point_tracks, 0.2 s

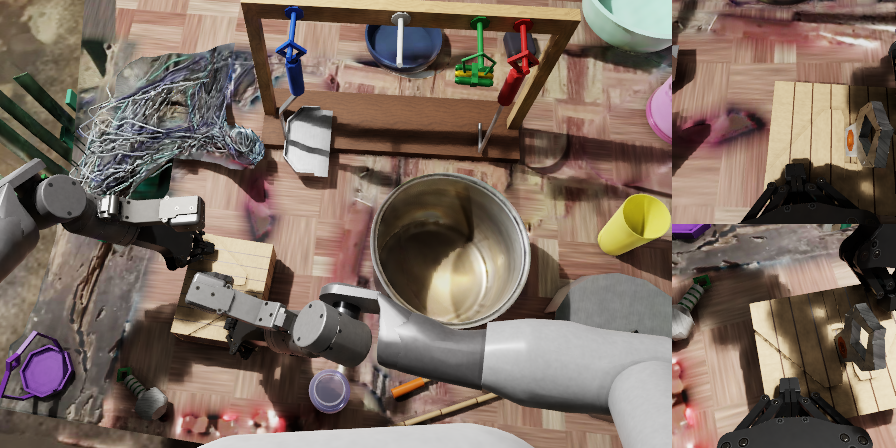R -160 153 888, -62 9 78, 29 -90 33, 0. L -201 40 927, 64 26 73, 1 94 -34, 0. Camera 967, 0 -35 -94
0: (272.4, 329.3, 0.794)
1: (227.9, 331.5, 0.885)
2: (232.6, 319.0, 0.892)
10: (142.7, 230.1, 0.840)
11: (208.8, 255.3, 0.923)
12: (209.6, 243.2, 0.930)

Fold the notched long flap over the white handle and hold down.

0: (272.5, 329.5, 0.794)
1: (228.0, 331.9, 0.885)
2: (232.8, 319.1, 0.892)
10: (147.6, 232.9, 0.844)
11: (213.0, 258.1, 0.927)
12: (213.9, 246.1, 0.934)
